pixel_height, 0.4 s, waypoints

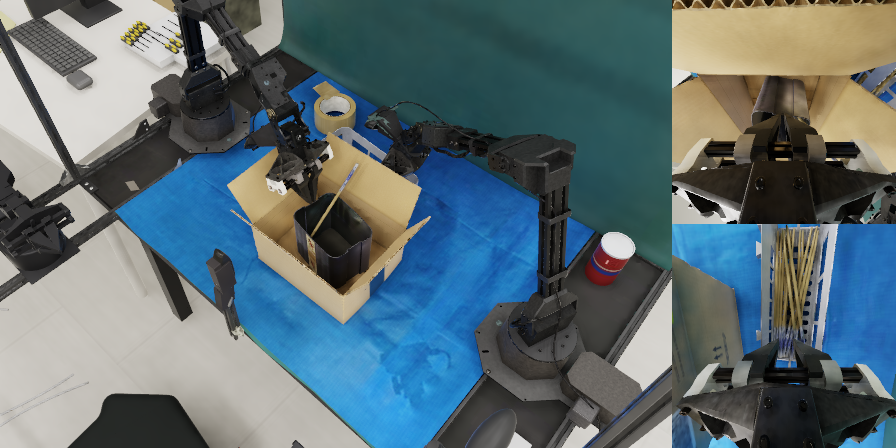R 119 1005 909, -32 92 20, 68 8 72, 19. L -57 931 793, 21 94 -25, 65 5 75, 0. Camera 1074, 0 79 61, 100 0 0

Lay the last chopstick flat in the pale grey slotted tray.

R396146168513469489501 L309199137502499502500
